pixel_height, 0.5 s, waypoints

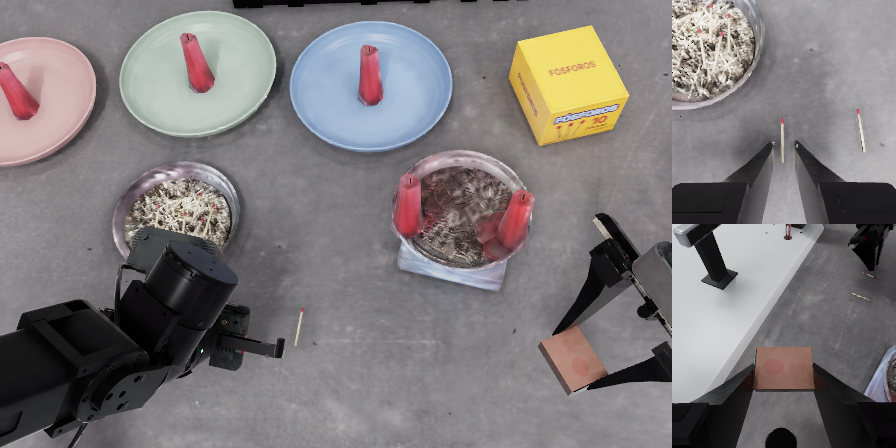R 173 580 175, -70 64 -31, -41 0 91, 48. L -158 673 245, 12 87 48, 97 0 -23, 19. Camera 705, -5 88 46, 100 6 0

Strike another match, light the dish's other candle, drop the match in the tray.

R584355126500500500493 L219321029500500501501
